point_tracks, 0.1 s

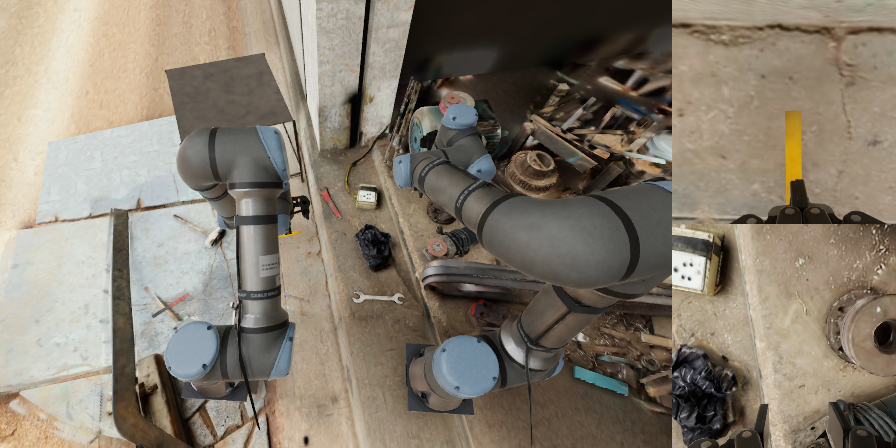R 286 -96 1081, -2 50 86, 100 -5 5, 45. L -193 22 1391, -1 50 87, 24 84 -48, 0. Camera 1073, 2 -50 -87
0: (438.8, 168.3, 0.977)
1: (418.0, 193.6, 1.079)
2: (438.5, 192.6, 1.082)
10: (284.2, 213.8, 1.287)
11: (288.1, 231.7, 1.386)
12: (287.2, 227.4, 1.395)

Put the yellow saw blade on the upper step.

0: (438.8, 168.3, 0.977)
1: (418.0, 193.6, 1.079)
2: (438.4, 192.6, 1.082)
10: (284.2, 213.9, 1.287)
11: (288.1, 231.9, 1.386)
12: (287.2, 227.6, 1.396)
